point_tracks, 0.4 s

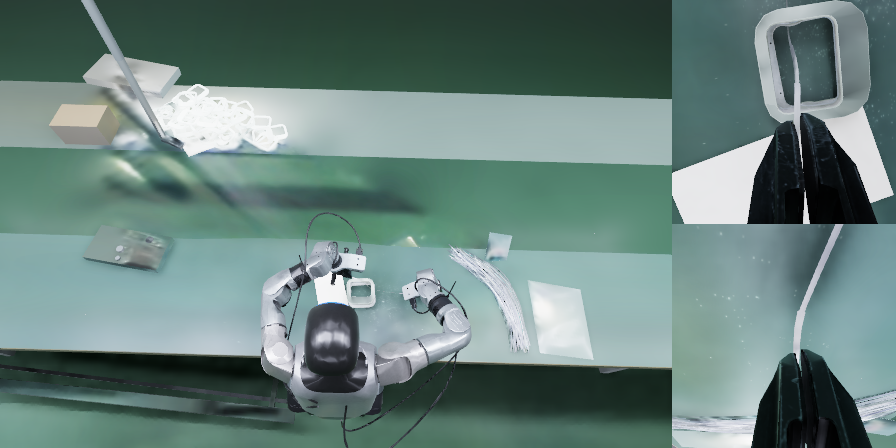R 333 238 1201, 37 43 82, -11 -86 50, 0. L 44 169 1166, 44 52 74, -16 85 -50, 0. Camera 1191, 1 -51 -86
0: (429.2, 284.3, 1.102)
1: (435.6, 297.4, 1.196)
2: (434.1, 291.7, 1.206)
10: (333.0, 259.5, 1.078)
11: (348.9, 278.6, 1.161)
12: (349.8, 272.9, 1.171)

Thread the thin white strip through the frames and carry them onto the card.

0: (424.6, 282.5, 1.088)
1: (429.1, 294.3, 1.187)
2: (427.8, 288.5, 1.196)
10: (328.2, 258.8, 1.064)
11: (345.7, 278.1, 1.145)
12: (346.4, 272.4, 1.156)
